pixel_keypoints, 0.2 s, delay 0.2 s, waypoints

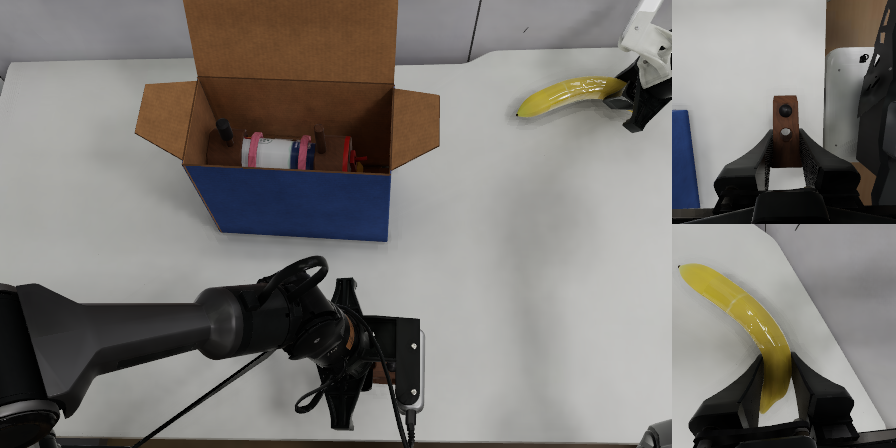R 417 -197 950, -30 4 95, 50 -85 19, 31. L 31 168 767, 29 40 87, -3 91 -41, 30. Camera 851, -5 -40 -92

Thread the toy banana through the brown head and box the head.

R849249439772291447780275442 L495643472532713471526689460
